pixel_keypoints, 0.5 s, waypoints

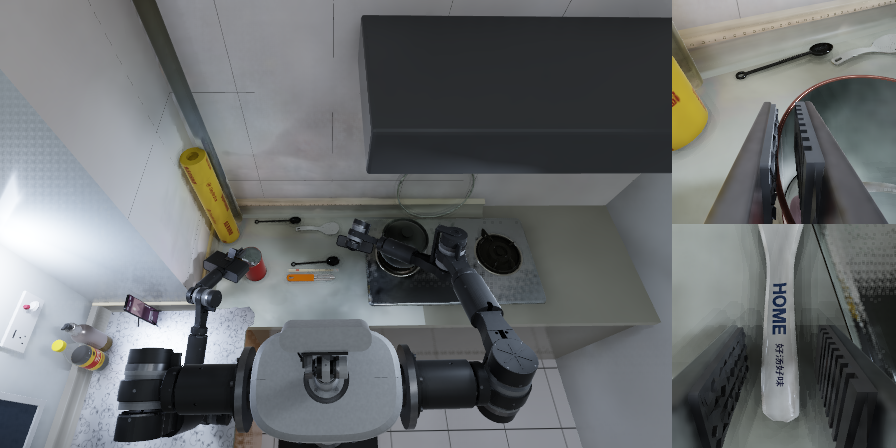R 91 87 1622, 11 4 99, 96 24 -12, 31. L -367 110 1461, 35 -44 82, 91 35 -20, 8. Camera 1444, 2 -52 -85

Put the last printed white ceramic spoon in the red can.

R519530501514528501527533500 L389567500409543501405541499
